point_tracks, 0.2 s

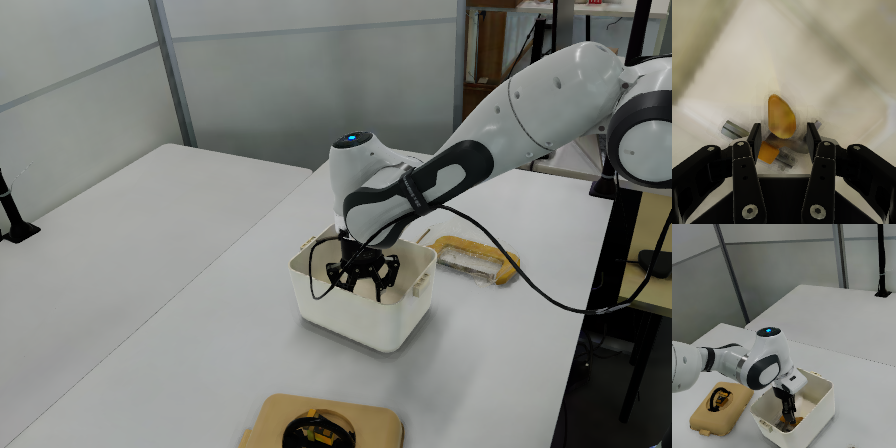R 58 150 1110, 9 84 54, 99 -12 3, 48. Camera 787, -7 -83 -55
0: (361.6, 250.7, 1.045)
1: (348.2, 302.3, 1.109)
2: (382.5, 297.9, 1.111)

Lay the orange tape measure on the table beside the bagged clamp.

0: (361.9, 257.7, 1.054)
1: (348.1, 308.2, 1.118)
2: (382.0, 304.1, 1.120)
